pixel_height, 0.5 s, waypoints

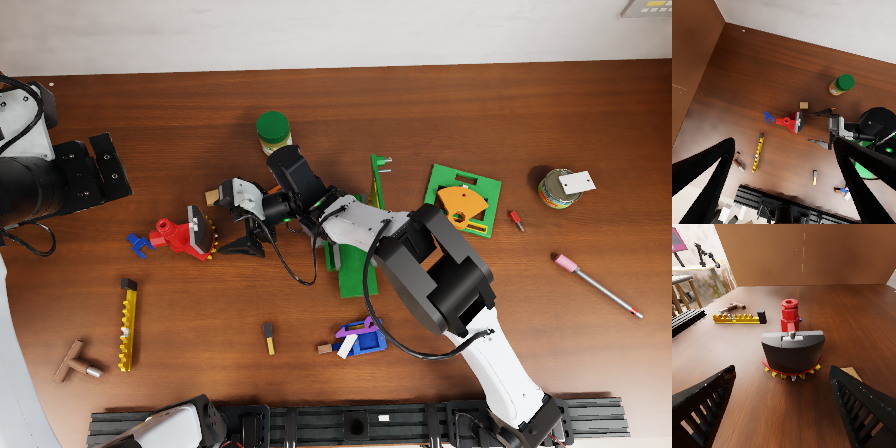R -215 716 273, -93 30 -19, -18 7 98, 95. L -309 433 226, -17 84 52, 95 0 31, 97. Camera 785, -1 93 36, 100 1 0

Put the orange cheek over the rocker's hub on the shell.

R281195203492564490501 L077179351
